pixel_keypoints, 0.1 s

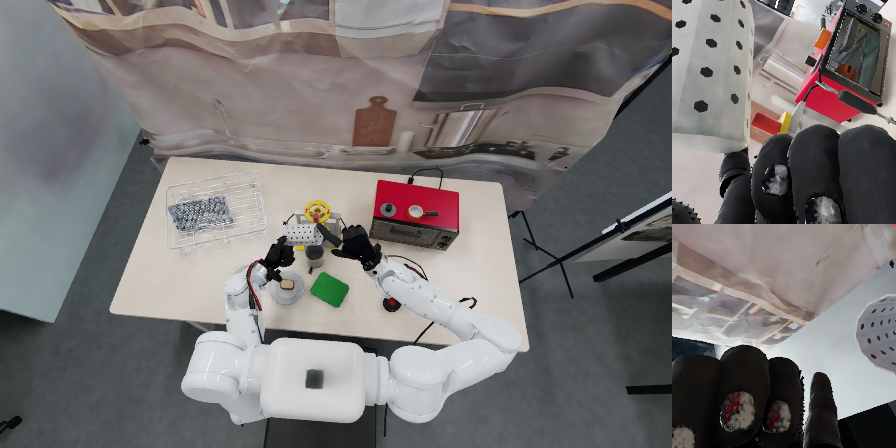R 1 19 1051, -65 -31 69, 35 69 63, 87, tips -55 -94 194, -52 -223 194, -4 -127 90, 6 -125 86, 10 -126 69. L -134 50 1118, 70 -52 -49, 37 -32 87, 62, tips -50 114 192, -38 192 188, -11 134 94, -1 132 79, 10 126 67. Camera 1305, 1 -46 -89

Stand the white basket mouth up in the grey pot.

R527529500493489497506527503t500500500i501500500 L441550499465520483460527516t500500500i499501500
